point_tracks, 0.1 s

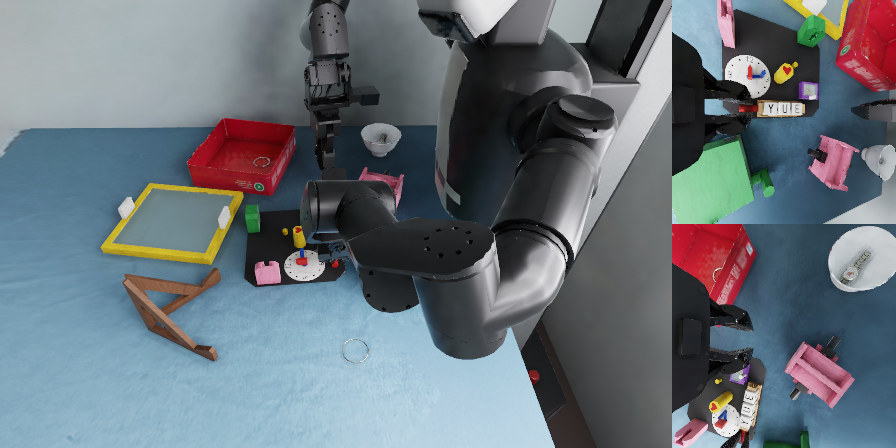R -31 -140 1087, -3 75 67, 30 64 -71, 33. L -3 77 940, -4 30 95, 100 -7 7, 14. Camera 724, 0 -73 -68
0: (324.9, 128.9, 1.007)
1: (321.4, 164.8, 1.106)
2: (327.1, 176.0, 1.069)
10: (337.0, 244.9, 0.826)
11: (342.0, 257.7, 0.941)
12: (327.1, 258.8, 0.939)

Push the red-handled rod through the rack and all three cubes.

0: (327.4, 125.5, 1.015)
1: (322.0, 159.7, 1.116)
2: (330.4, 170.7, 1.085)
10: (337.0, 244.8, 0.826)
11: (339.0, 257.9, 0.941)
12: (330.1, 258.5, 0.940)
